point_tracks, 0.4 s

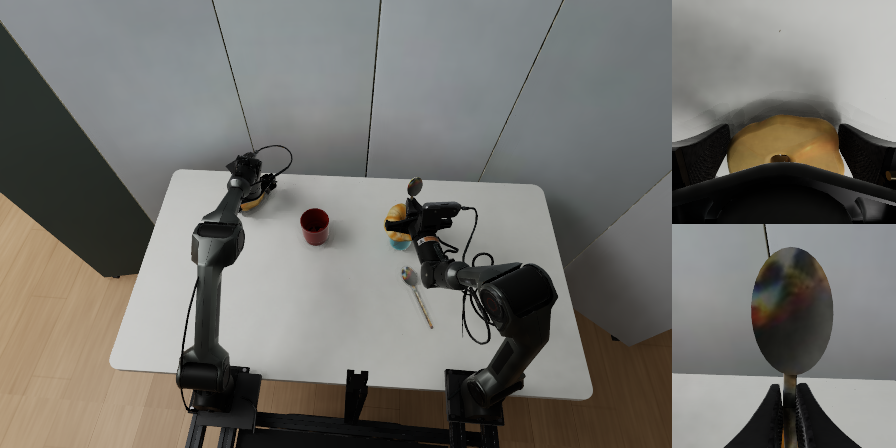R 192 -52 1025, -14 -73 67, 99 -5 15, 7. L -260 -76 1255, -14 31 94, -77 57 -30, 99. Camera 1054, -1 -52 -86
0: (424.8, 238.8, 0.944)
1: (406.3, 203.6, 1.023)
2: (416.4, 203.2, 1.027)
10: (250.3, 184.1, 1.143)
11: (236.5, 210.3, 1.237)
12: (268.2, 189.3, 1.273)

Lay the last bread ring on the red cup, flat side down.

0: (422.0, 246.8, 0.966)
1: (404.4, 212.2, 1.045)
2: (412.5, 211.7, 1.049)
10: (249.8, 184.0, 1.142)
11: (235.6, 210.5, 1.236)
12: (267.8, 189.9, 1.273)
